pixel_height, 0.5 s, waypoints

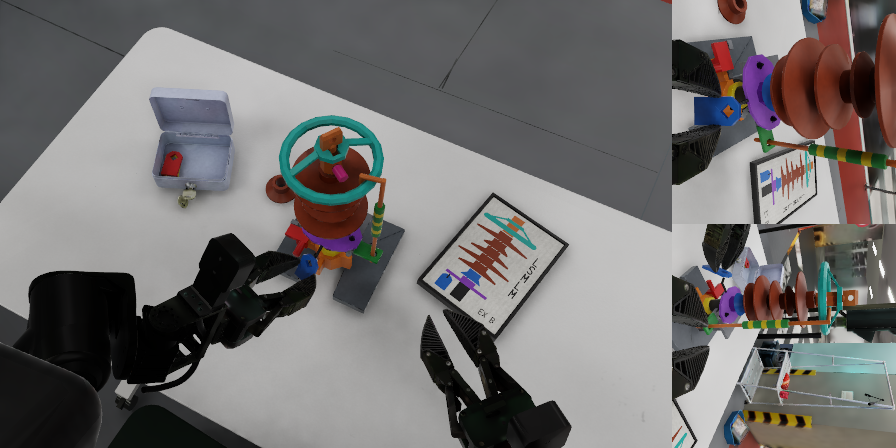R 126 749 251, -35 21 92, 94 0 35, 19. L -48 829 350, 59 56 58, 69 1 -72, 27. Camera 954, 0 89 46, 100 0 0

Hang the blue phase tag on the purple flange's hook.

R440322204500500500499 L304270120500500500489
